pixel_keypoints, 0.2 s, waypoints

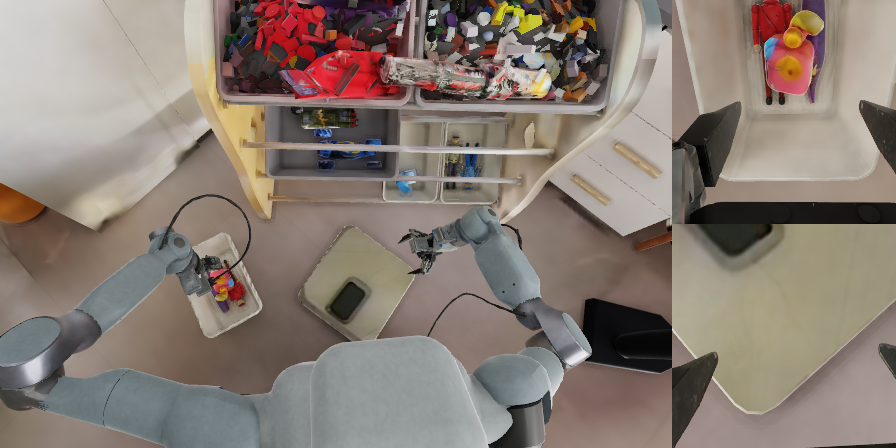R 214 111 1346, -58 37 72, -24 -93 28, 101. L -384 152 1256, 0 29 96, -88 46 -14, 76. Camera 1452, 0 -29 -96

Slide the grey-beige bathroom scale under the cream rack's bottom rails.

R584526505569574510552523506 L359565500357588500388564500
